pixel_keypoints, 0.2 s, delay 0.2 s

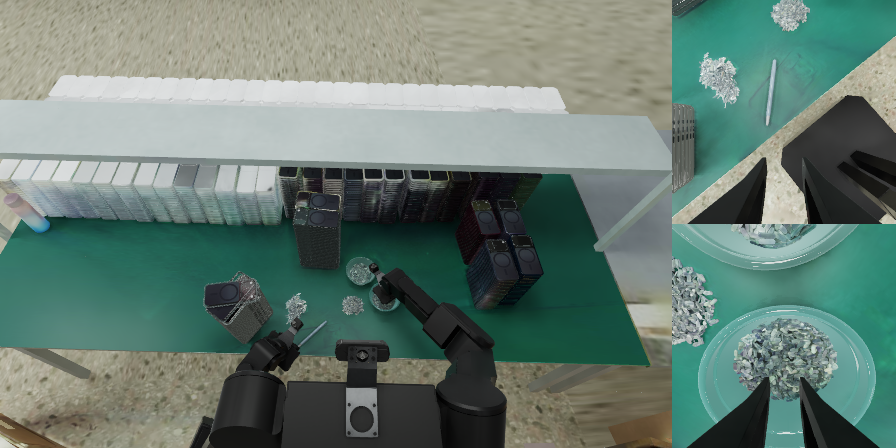R 179 266 1403, -5 50 86, 83 -46 32, 22. L -131 367 1159, 31 17 93, 77 54 -35, 27. Camera 1356, 1 -57 -82

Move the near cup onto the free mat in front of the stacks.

R555589494543613494555602496 L438691500463691499450673501
